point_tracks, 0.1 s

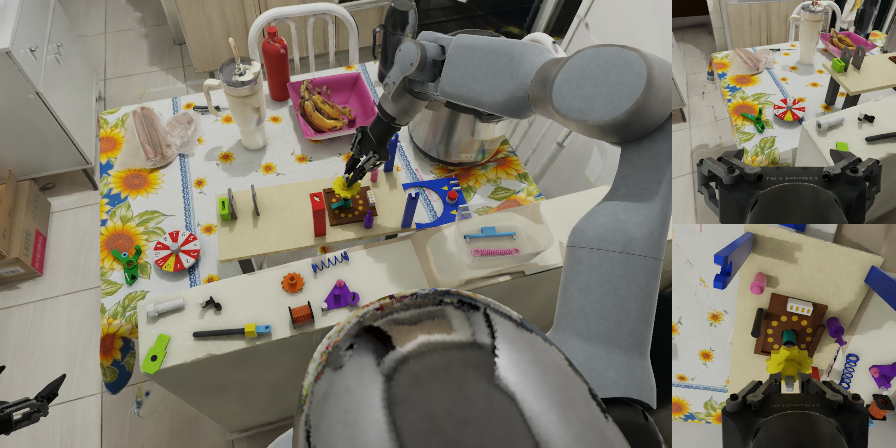R 27 -94 948, -45 63 63, 41 78 -48, 20. L -478 232 708, 11 -35 93, 99 10 -8, 102. Camera 1019, 0 -53 -85
0: (377.4, 137.2, 0.872)
1: (344.9, 173.0, 0.957)
2: (352.8, 186.6, 0.938)
10: (-31.5, 427.9, 0.597)
11: (71.1, 374.6, 0.703)
12: (-0.5, 364.9, 0.713)

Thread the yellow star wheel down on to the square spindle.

0: (377.9, 141.3, 0.881)
1: (347.6, 179.9, 0.962)
2: (351.6, 186.7, 0.952)
